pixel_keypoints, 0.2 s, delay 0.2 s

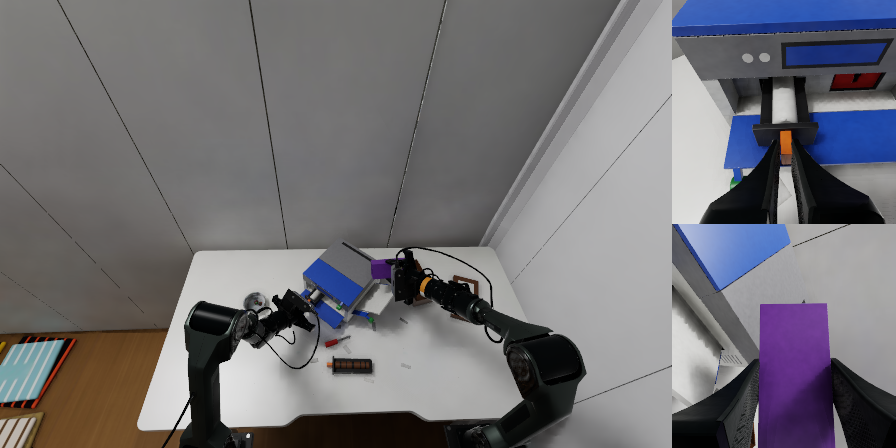R 164 141 930, -58 -18 79, -7 -96 -27, 50. L -96 263 1002, 51 -13 85, 78 48 -40, 8. Camera 985, 2 -67 -74

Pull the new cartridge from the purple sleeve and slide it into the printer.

R585589500554583499553555502 L450637507475618508471613504
